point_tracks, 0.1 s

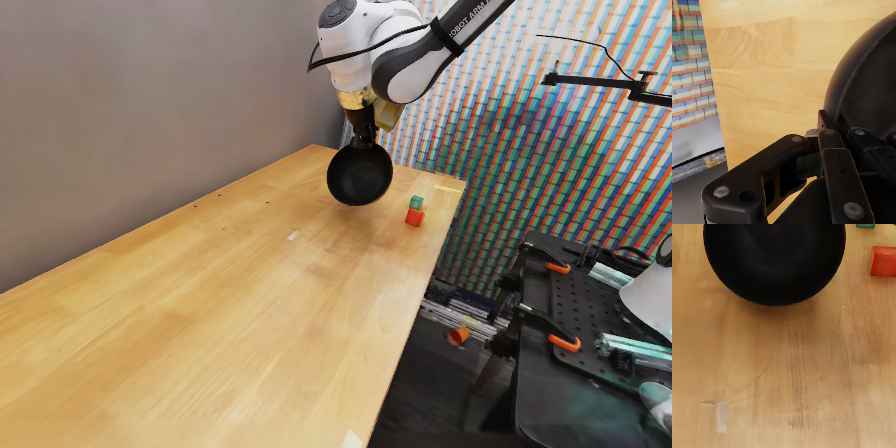R 90 -198 810, 26 41 87, -46 85 -26, 4. Camera 406, 9 -85 -52
0: (362.7, 111.4, 0.706)
1: (373.8, 141.9, 0.814)
2: (369.7, 149.3, 0.807)

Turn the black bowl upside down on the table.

0: (351.9, 122.9, 0.666)
1: (370.9, 139.2, 0.775)
2: (367.9, 147.0, 0.775)
